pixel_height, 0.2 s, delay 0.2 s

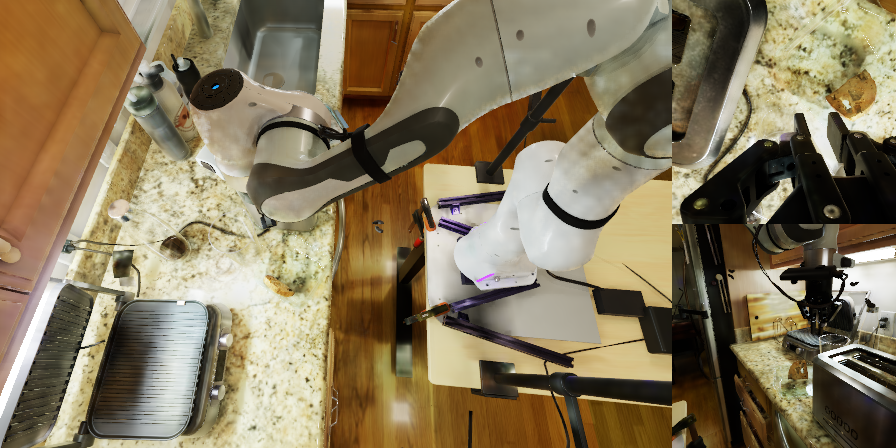R -143 621 295, 1 100 -2, 31 -2 -95, 21. Camera 859, 0 91 40, 100 0 0

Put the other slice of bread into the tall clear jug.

R268239206507544500499
